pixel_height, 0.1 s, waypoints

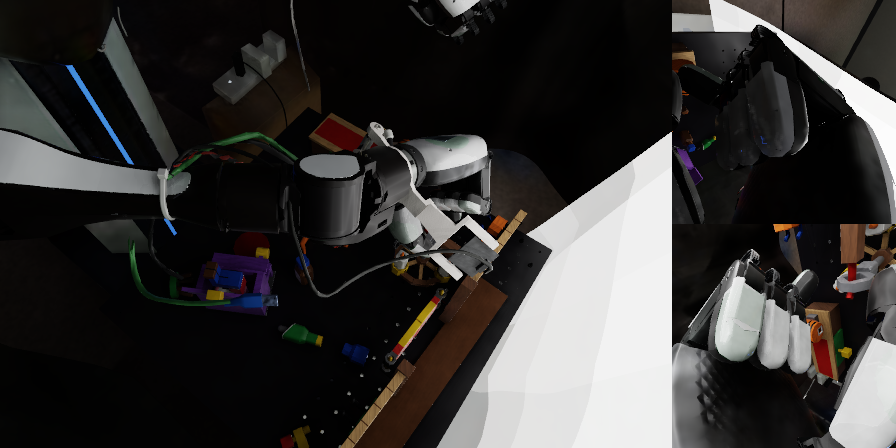R 130 509 269, 3 100 4, -68 4 -73, 43, tips 38 106 71, 39 38 77, 24 75 5, 40 72 -8, 55 71 -20. L 136 428 547, -18 98 10, 73 20 -65, 0, tips 19 -84 76, 18 -58 77, 14 -73 18, 31 -74 7, 48 -74 -3. Camera 665, 0 88 48, 100 0 0

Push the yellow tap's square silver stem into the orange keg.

R435234184505505495508t500500500i500500500 L435024237t500500500i500500500m500500500
